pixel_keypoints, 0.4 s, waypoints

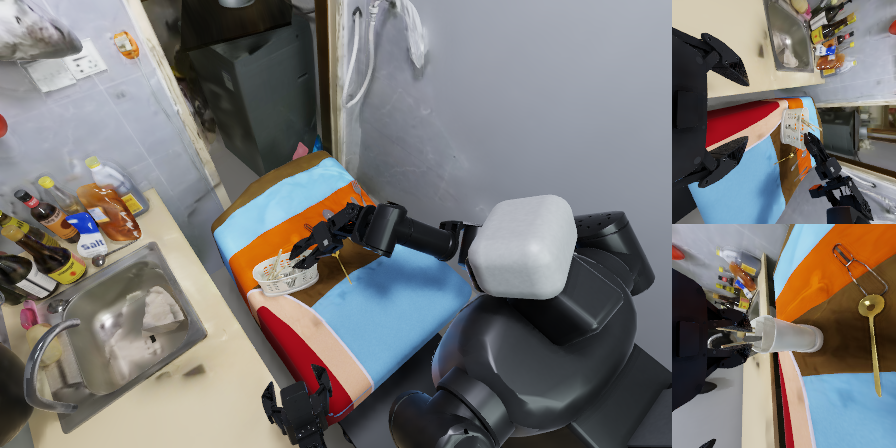R -124 113 984, -73 55 41, 36 82 -45, 23. L -106 351 791, -31 -29 91, 92 -31 22, 92. Camera 1032, 0 -55 -83

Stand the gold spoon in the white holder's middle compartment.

R500512462467532471475556476
